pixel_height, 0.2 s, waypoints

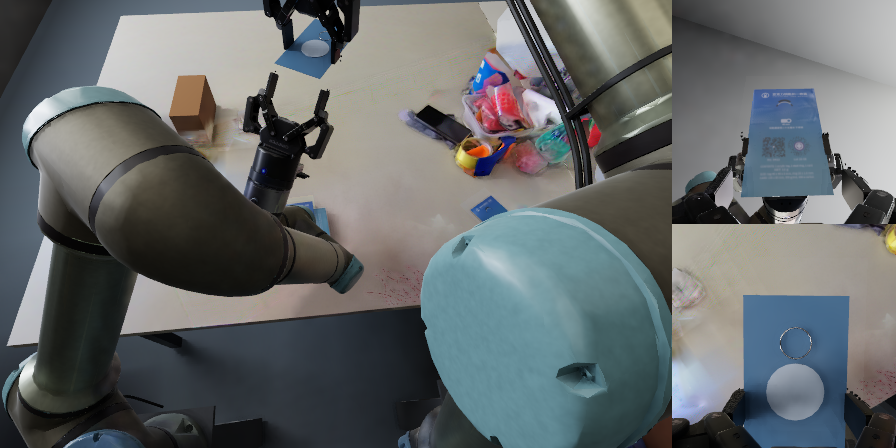R -32 339 496, 0 100 -1, 90 0 -44, 79. L -52 363 455, 31 -70 64, -90 0 44, 87. Camera 760, 2 88 48, 100 -2 0

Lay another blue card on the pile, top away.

R312052421500500500499 L303068412499501500501
